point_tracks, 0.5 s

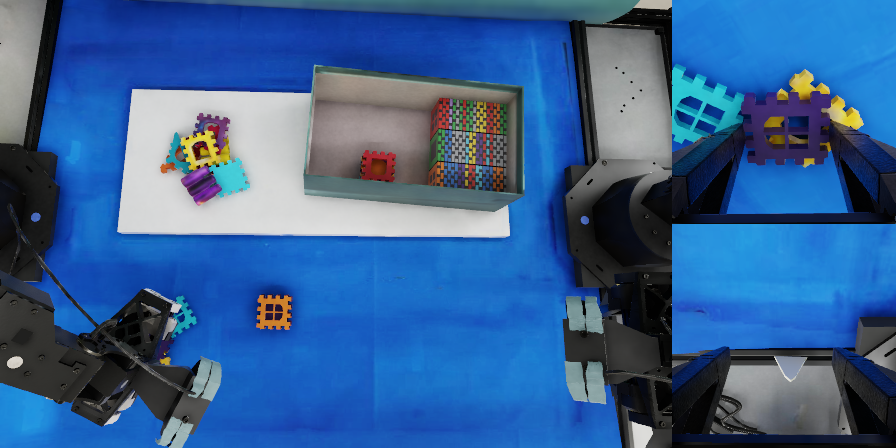R 324 141 531, -4 19 98, 2 -98 19, 58. L -252 168 601, -6 19 98, -44 87 -20, 47. Camera 655, 6 -19 -98
0: (688.1, 350.3, 0.414)
1: (609.5, 375.9, 0.524)
2: (603.1, 308.3, 0.539)
10: (112.4, 357.2, 0.484)
11: (137.3, 371.4, 0.594)
12: (163.1, 325.7, 0.608)

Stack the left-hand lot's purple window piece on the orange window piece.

0: (688.1, 350.5, 0.414)
1: (609.5, 375.8, 0.524)
2: (603.1, 308.6, 0.539)
10: (100.7, 359.9, 0.456)
11: (130.8, 371.8, 0.568)
12: (155.0, 328.8, 0.580)
